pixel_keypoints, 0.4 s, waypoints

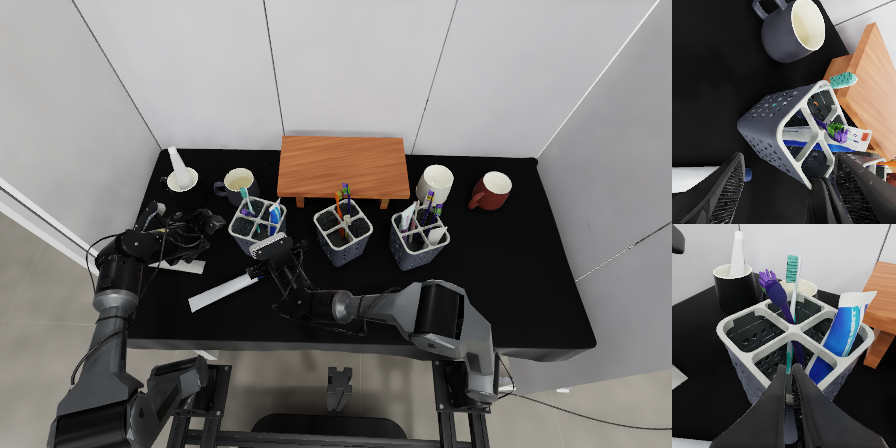R -161 37 830, -49 -55 68, 86 -44 27, 3. L -276 17 781, 30 -15 94, 64 -70 -32, 64. Camera 883, 2 -50 -87

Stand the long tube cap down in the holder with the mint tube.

R452574504429528508435524505 L330550520375509527367567509
